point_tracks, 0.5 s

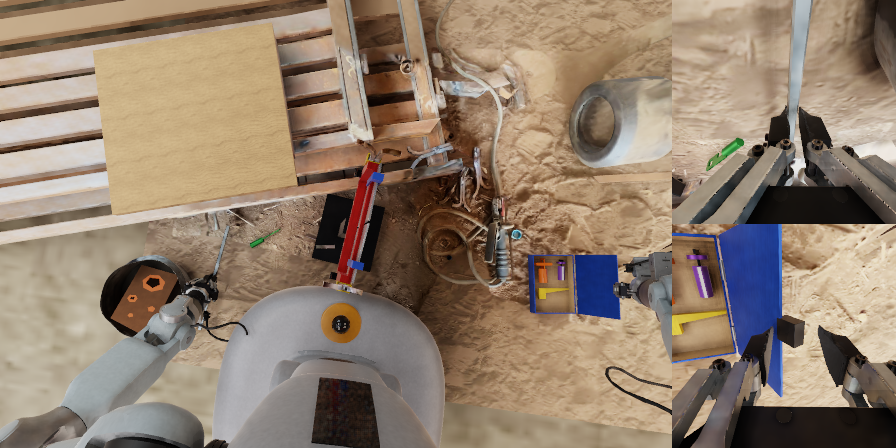R 772 170 1068, 31 8 95, 95 -2 -31, 41. L -360 151 1180, 5 -32 95, -97 -25 -3, 10. Camera 1233, 0 -8 -100
0: (644.1, 291.2, 0.954)
1: (612.1, 287.3, 1.077)
2: (638.7, 288.0, 1.058)
10: (199.0, 294.9, 1.067)
11: (209.2, 273.9, 1.180)
12: (219.1, 276.3, 1.181)

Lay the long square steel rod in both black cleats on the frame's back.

0: (644.1, 291.2, 0.954)
1: (612.1, 287.3, 1.077)
2: (638.8, 288.0, 1.058)
10: (197.6, 294.6, 1.047)
11: (210.0, 273.4, 1.160)
12: (216.7, 275.1, 1.161)
